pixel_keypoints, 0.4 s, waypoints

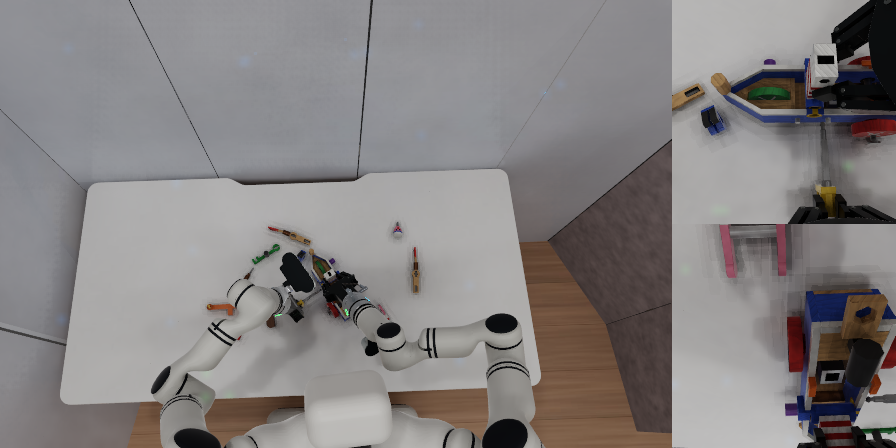R -11 139 1302, -39 -31 87, -83 53 -19, 25. L -100 207 1313, 20 19 96, 57 78 -27, 12. Camera 1350, 0 -34 -94

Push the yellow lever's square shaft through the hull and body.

R516614504500579503491588505 L447619500463626501459617499
